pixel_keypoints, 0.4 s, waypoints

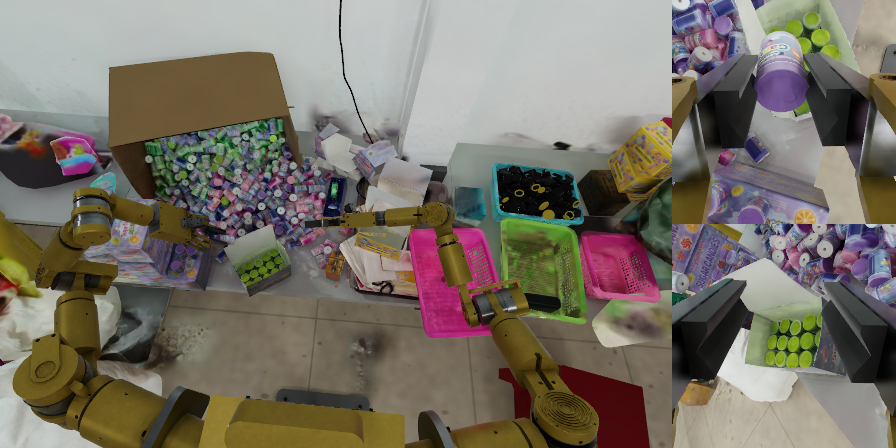R -67 0 1144, -86 7 51, 51 -3 86, 44. L -336 43 1086, 45 25 86, 22 90 -38, 26. Camera 1243, 2 -49 -87

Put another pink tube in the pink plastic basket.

R506499522478517558489504538 L345511510356542517355532509
